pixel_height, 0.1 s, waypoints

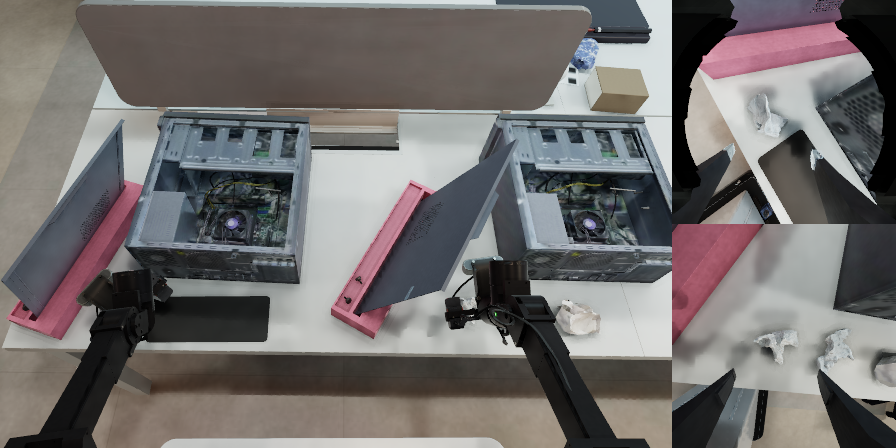R 302 906 326, 0 92 40, 99 -5 12, 88. L -416 911 317, -44 82 38, 57 -8 82, 88. Camera 999, 1 86 50, 100 -1 0

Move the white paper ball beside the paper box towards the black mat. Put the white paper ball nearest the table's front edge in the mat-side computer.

R479310092499500500500 L126312082489486497500
